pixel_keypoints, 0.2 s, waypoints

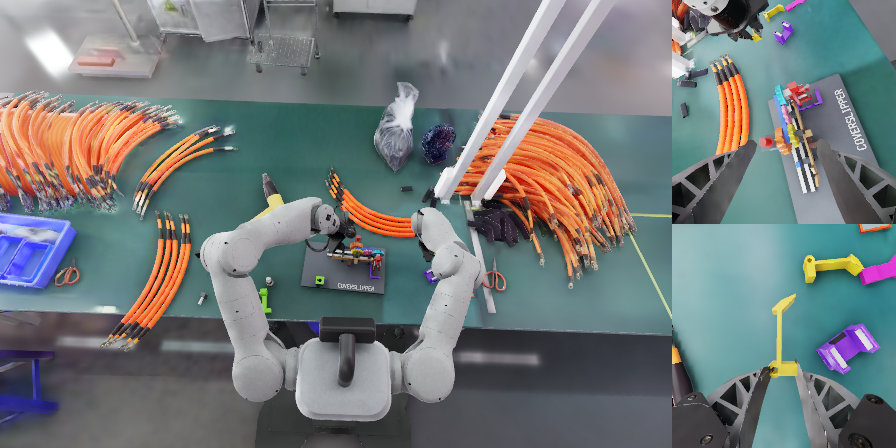R 387 126 1458, 24 50 83, -15 87 -48, 25. L 57 56 1271, 47 32 82, -35 92 -16, 59. Camera 1395, 1 -48 -88

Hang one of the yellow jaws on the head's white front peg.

R596527492596544490596551498 L500508500511540499520506501
